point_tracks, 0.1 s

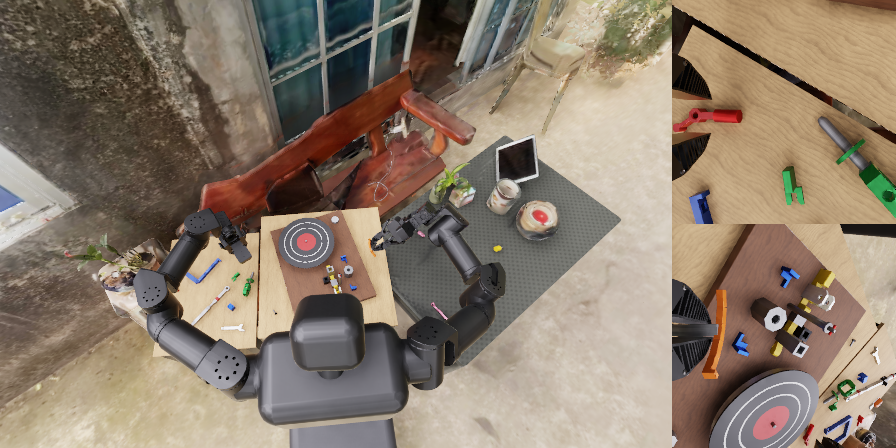R 144 82 1273, -69 53 49, -61 -79 -1, 10. L -393 97 1358, -6 38 92, -81 51 -27, 28. Camera 1300, -2 -49 -87
0: (399.2, 229.1, 1.214)
1: (376.6, 248.8, 1.273)
2: (371.7, 242.5, 1.273)
10: (231.9, 237.7, 1.248)
11: (233.0, 251.3, 1.352)
12: (243.7, 244.9, 1.365)

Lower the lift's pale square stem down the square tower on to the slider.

0: (398.2, 229.3, 1.215)
1: (374.8, 248.1, 1.272)
2: (371.6, 243.9, 1.272)
10: (231.8, 237.7, 1.248)
11: (233.0, 251.3, 1.352)
12: (243.7, 244.9, 1.365)
